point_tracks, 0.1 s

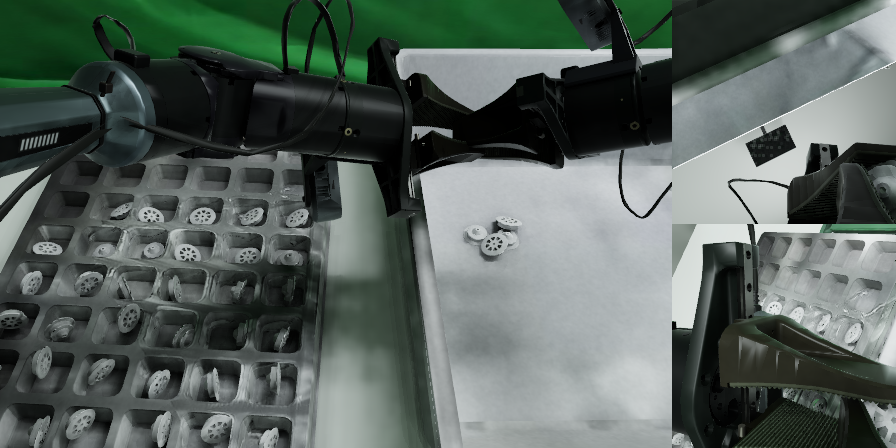R 117 -73 503, -80 10 59, 60 17 78, 26. L 107 -74 506, 89 4 45, -9 -96 27, 23. Camera 509, 1 -66 -75
0: (633.5, 106.3, 0.433)
1: (464.5, 128.7, 0.485)
2: (487.5, 144.3, 0.522)
10: (336.0, 119.4, 0.451)
11: (459.5, 113.1, 0.512)
12: (467.1, 160.1, 0.500)

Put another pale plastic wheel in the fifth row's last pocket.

0: (633.4, 106.4, 0.433)
1: (458.6, 124.9, 0.477)
2: (492.4, 147.5, 0.530)
10: (336.0, 119.4, 0.451)
11: (461.1, 123.1, 0.509)
12: (465.4, 149.8, 0.503)
